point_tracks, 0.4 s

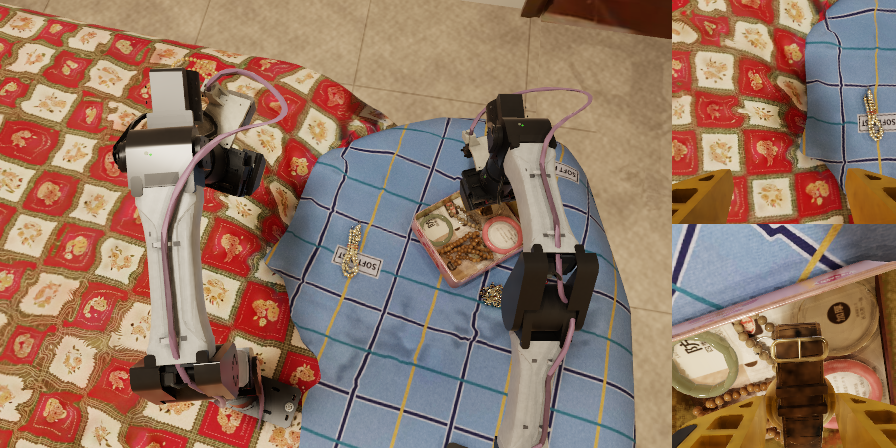R 274 -45 1082, -1 34 94, 97 -23 9, 36. L -153 -88 848, 17 -7 98, 94 31 -14, 58. Camera 1070, 0 -39 -92
0: (501.1, 172.5, 0.970)
1: (469.3, 203.3, 1.080)
2: (497.7, 196.6, 1.085)
10: (197.4, 160.6, 0.730)
11: (255.4, 171.5, 0.843)
12: (206.3, 155.6, 0.854)

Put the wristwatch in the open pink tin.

0: (501.8, 173.0, 0.979)
1: (471.4, 204.9, 1.088)
2: (497.9, 198.5, 1.093)
10: (197.6, 160.5, 0.731)
11: (255.3, 171.3, 0.843)
12: (206.5, 155.5, 0.854)
